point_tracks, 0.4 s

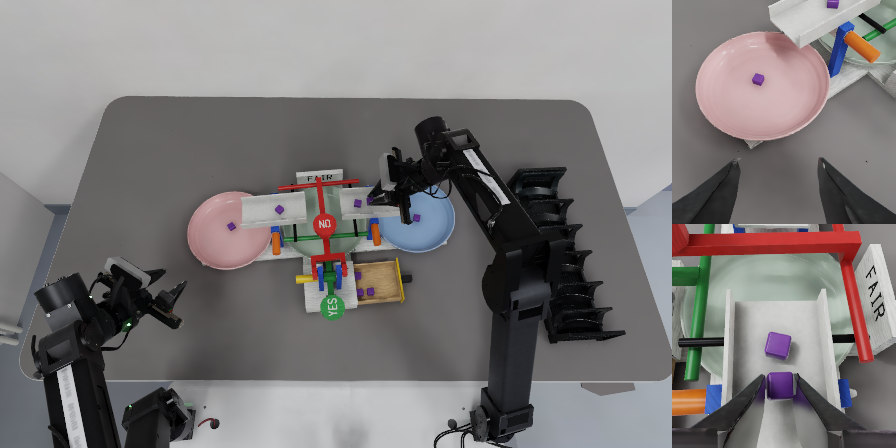R 83 -55 879, -67 34 66, -5 -91 41, 17. L -304 103 748, 36 -33 87, 87 45 -19, 44. Camera 896, 1 -43 -90
0: (418.6, 175.8, 0.800)
1: (374.8, 206.2, 0.872)
2: (373.3, 191.3, 0.887)
10: (116.9, 313.6, 0.643)
11: (185.0, 288.3, 0.742)
12: (157.6, 271.6, 0.754)

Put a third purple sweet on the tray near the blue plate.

0: (418.0, 177.4, 0.805)
1: (374.7, 209.7, 0.874)
2: (372.8, 191.0, 0.894)
10: (116.9, 313.6, 0.643)
11: (185.0, 288.3, 0.742)
12: (157.5, 271.6, 0.754)
